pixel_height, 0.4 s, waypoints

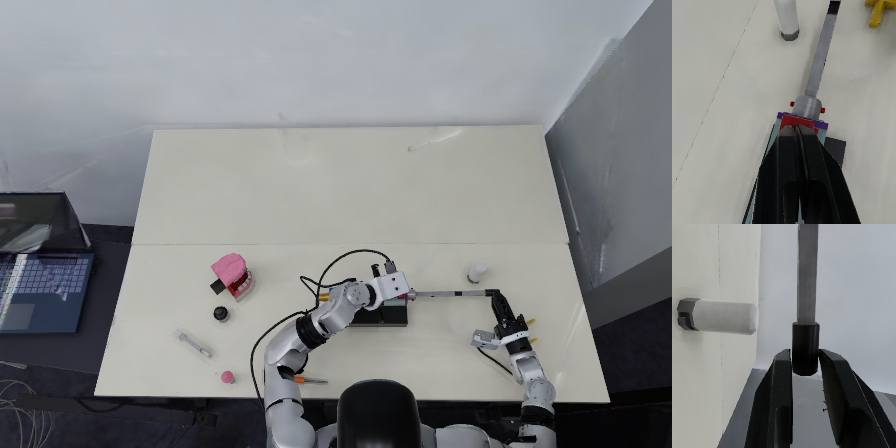R 351 1015 330, -25 3 97, -9 -100 1, 16. L 127 991 336, 71 64 30, 27 14 -95, 0. Camera 1138, -1 89 45, 100 1 0

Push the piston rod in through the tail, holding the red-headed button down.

R492296123499501500484 L397291145498499501500
